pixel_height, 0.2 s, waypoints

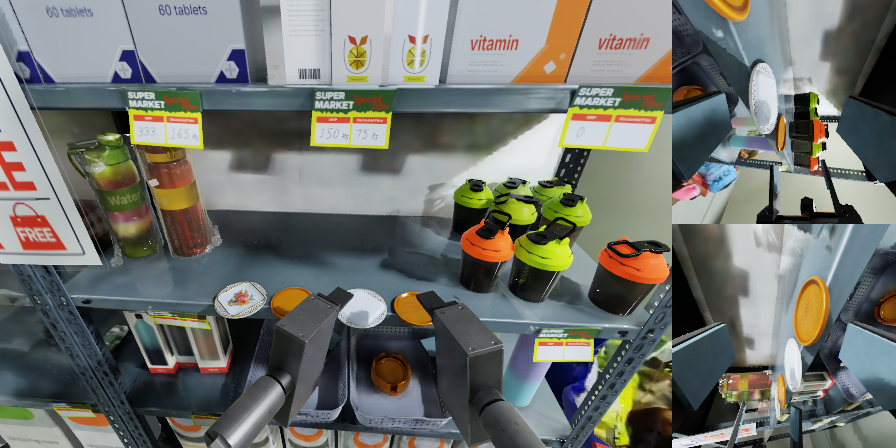R 150 394 366, -17 18 97, 16 97 -16, 82. L 0 395 376, 46 20 87, 21 -97 11, 81. Base. Camera 823, 0 50 87, 100 0 0

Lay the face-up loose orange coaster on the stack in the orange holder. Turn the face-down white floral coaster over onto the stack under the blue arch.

R431322429500502503500 L337318428499500498501 B500500500
